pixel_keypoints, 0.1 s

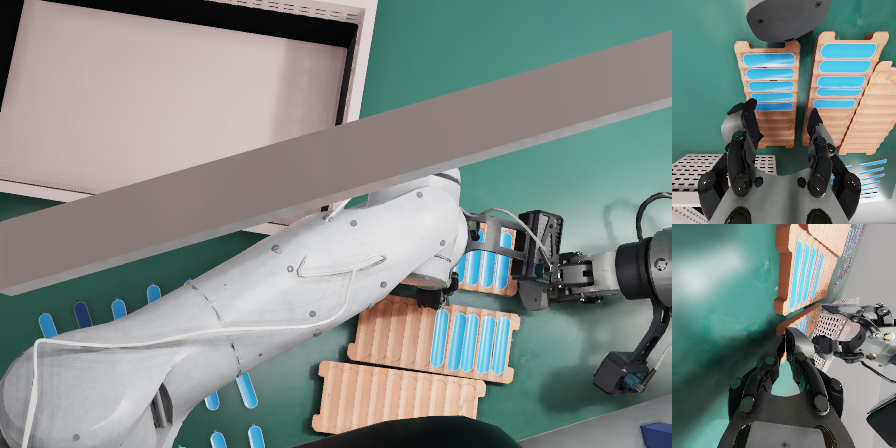R 200 65 1169, -81 15 57, -58 -9 -81, 0. L 114 44 1152, 22 19 96, -14 98 -16, 63. Camera 1186, 0 -16 -99

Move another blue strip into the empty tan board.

R795570500691591500683590500 L593523501603607502613498501
